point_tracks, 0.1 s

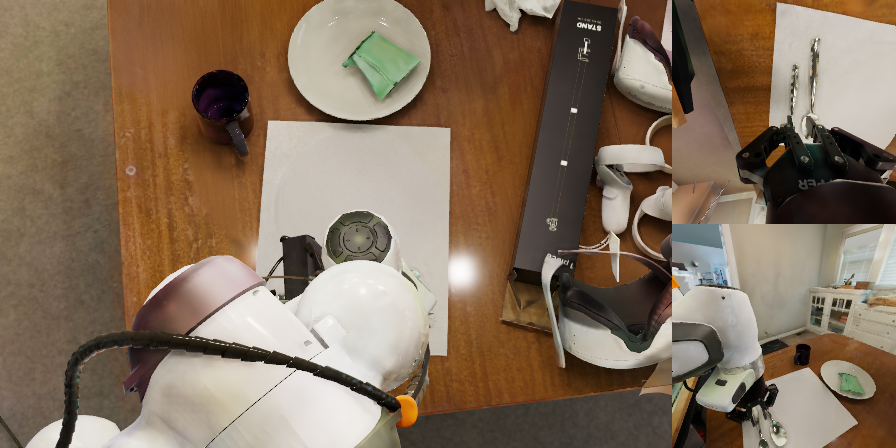R 49 111 1354, 7 28 96, -4 -96 28, 29. Camera 1390, 0 -31 -95
0: (368.2, 285.5, 1.240)
1: (373.0, 322.3, 1.347)
2: (371.0, 287.0, 1.361)

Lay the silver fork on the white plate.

0: (360.7, 290.7, 1.239)
1: (365.5, 329.2, 1.346)
2: (363.6, 294.3, 1.361)
